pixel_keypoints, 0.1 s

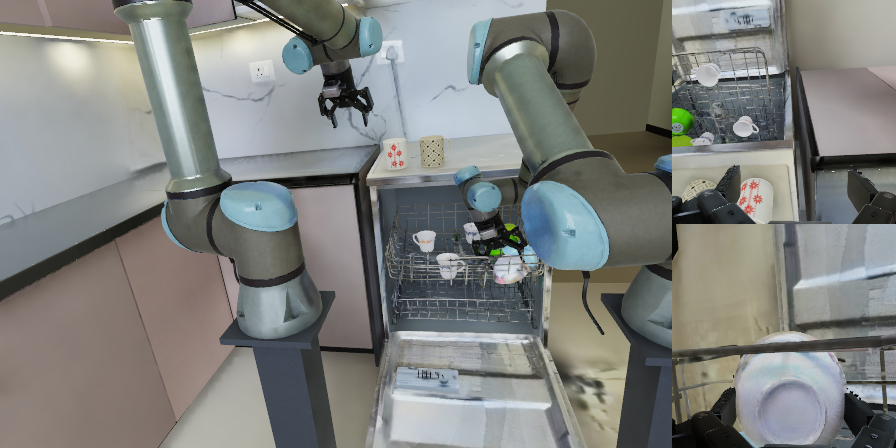R 520 123 1218, 47 86 21, -82 34 45, 85. L 43 -284 1156, 25 70 67, -94 1 34, 87. Camera -315, -13 -93 -33

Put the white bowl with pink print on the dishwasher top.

R653494495679540503657550488 L505295500497356501534350499
